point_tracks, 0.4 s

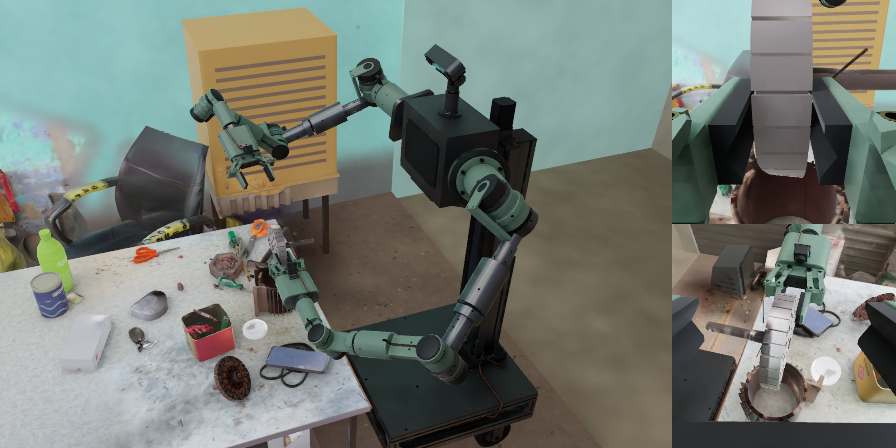R -224 -118 1846, 45 83 -32, -85 29 -44, 74. L -155 97 1825, -34 -53 78, 94 -17 29, 24. Base. Camera 1343, 0 -83 -56
0: (243.0, 151.1, 1.885)
1: (273.9, 179.5, 1.867)
2: (244.9, 188.0, 1.826)
10: (294.1, 282.9, 1.732)
11: (289.7, 256.3, 1.832)
12: (274.9, 259.1, 1.819)
base: (0.000, 0.000, 0.000)

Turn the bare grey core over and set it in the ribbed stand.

0: (242.9, 151.1, 1.885)
1: (274.0, 179.5, 1.867)
2: (244.7, 188.0, 1.826)
10: (294.3, 282.6, 1.733)
11: (284.8, 259.0, 1.832)
12: (280.2, 255.8, 1.820)
